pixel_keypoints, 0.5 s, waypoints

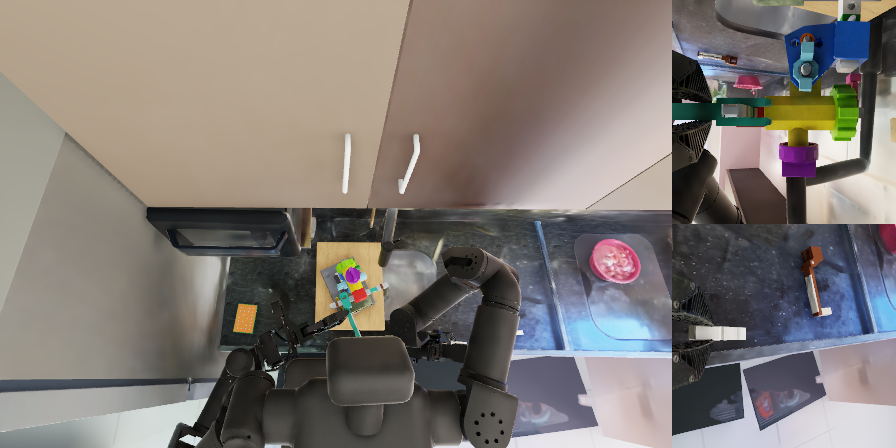R 381 392 1184, 63 20 75, -9 98 -18, 13. L 33 278 1112, 90 -38 18, 0 -42 -91, 16. Camera 1347, 1 -38 -92

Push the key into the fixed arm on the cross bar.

R570675392571662423569671426 L475660500511634506510635493
